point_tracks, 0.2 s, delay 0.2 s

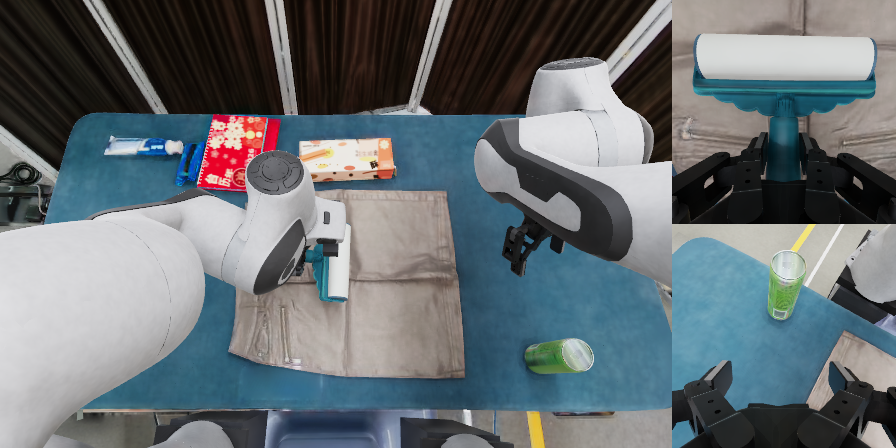R 348 61 682, 18 79 59, -87 40 -28, 85. L -71 58 783, 1 37 93, -4 93 -37, 28. Camera 858, 1 -37 -93
0: (547.4, 202.2, 0.612)
1: (559.3, 246.5, 0.697)
2: (515.1, 272.6, 0.668)
10: (293.6, 231.8, 0.671)
11: (299.1, 265.0, 0.774)
12: (300.8, 241.7, 0.792)

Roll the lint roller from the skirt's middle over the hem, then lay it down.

0: (554.8, 212.5, 0.577)
1: (552.8, 243.9, 0.684)
2: (511.8, 276.4, 0.652)
10: (347.7, 237.5, 0.668)
11: (337.8, 263.0, 0.775)
12: (338.0, 253.2, 0.782)
